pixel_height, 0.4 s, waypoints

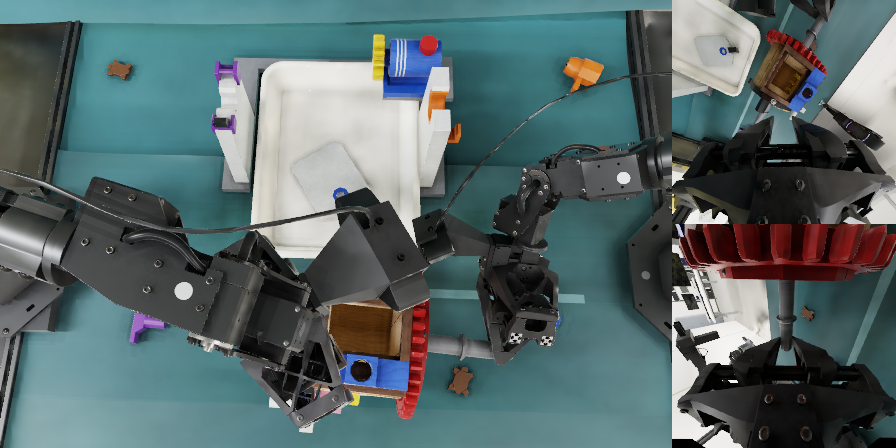R 176 680 68, -11 68 -73, 3 73 68, 17. L -37 543 65, 16 99 3, 47 -5 -88, 30. Camera 785, -1 95 30, 100 1 0

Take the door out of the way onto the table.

R499347105500500500489 L333276251494445504501
